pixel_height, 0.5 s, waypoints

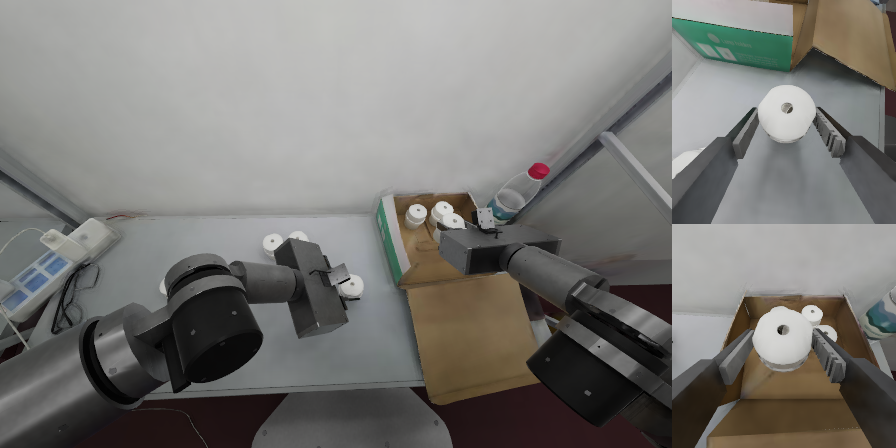R 251 420 269, -11 64 76, 99 1 13, 47. L 43 487 165, 62 75 24, 36 0 -93, 47. Camera 584, 3 84 54, 100 -4 0

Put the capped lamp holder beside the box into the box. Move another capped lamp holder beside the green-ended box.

R462219166500506500489 L363296078500500500489
